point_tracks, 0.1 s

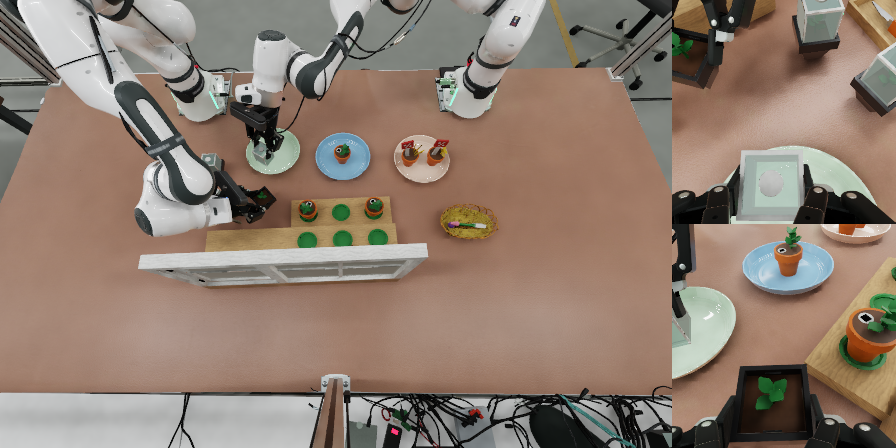R -240 -78 928, 56 -21 80, 65 71 -27, 61. L -250 -243 975, -26 68 69, -84 -51 19, 49. Camera 935, -2 -33 -94
0: (229.8, 205.9, 0.832)
1: (254.5, 191.4, 0.939)
2: (269.0, 208.7, 0.918)
10: (265.5, 119.6, 0.893)
11: (254.4, 147.9, 0.982)
12: (270.4, 157.2, 0.968)

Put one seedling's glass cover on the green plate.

0: (229.8, 205.9, 0.832)
1: (255.8, 193.0, 0.937)
2: (267.6, 207.1, 0.920)
10: (265.2, 119.6, 0.919)
11: (256.6, 149.0, 1.005)
12: (269.4, 155.5, 0.995)
